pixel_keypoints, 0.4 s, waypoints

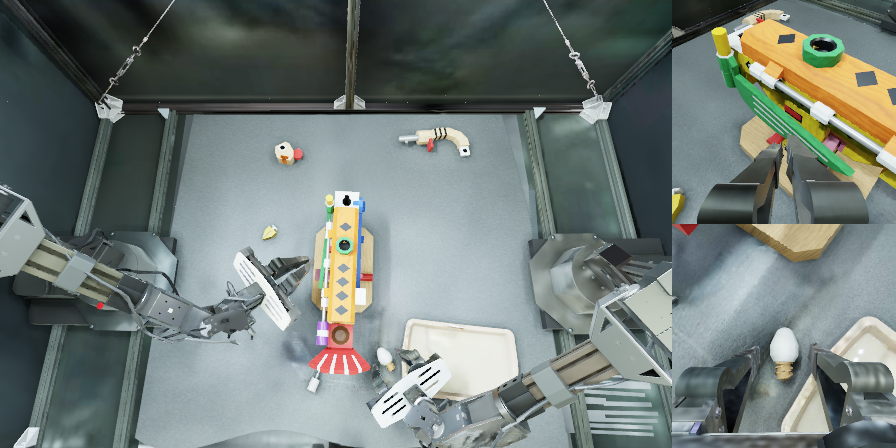R 99 265 760, -26 -13 96, 84 -51 16, 43. L -54 71 725, 66 -34 67, 64 72 -26, 0. Camera 828, 0 -32 -95

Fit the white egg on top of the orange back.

R577750510535715508564685509 L420602500474563500468551500
